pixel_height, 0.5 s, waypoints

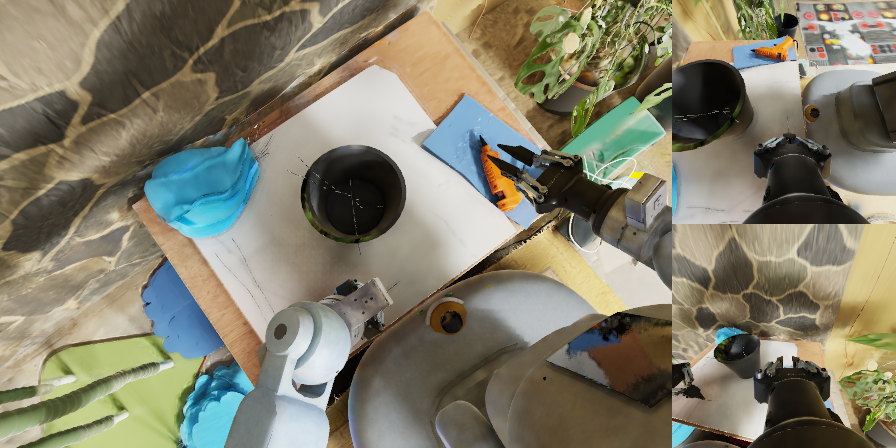R 238 816 242, -64 51 58, 69 3 73, 21. L 69 960 37, 35 91 21, 53 -1 -85, 1. Camera 1008, 0 99 16, 100 0 0

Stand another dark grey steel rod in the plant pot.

R498153191500499501501 L376292061500500501499
